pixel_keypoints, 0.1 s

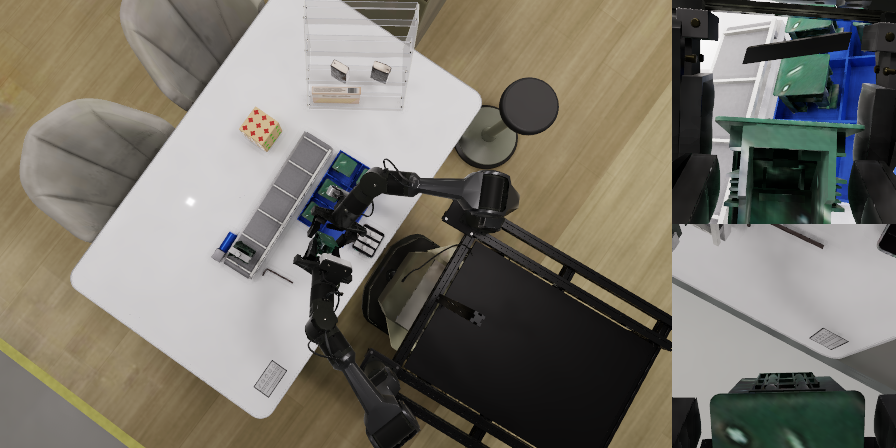R -28 37 986, -56 65 52, 83 36 43, 69. L -31 64 969, 2 -76 65, 83 37 41, 50. Camera 1187, 0 -5 -100

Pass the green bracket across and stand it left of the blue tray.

R523459477481497475512516481 L486596500496542497479532503
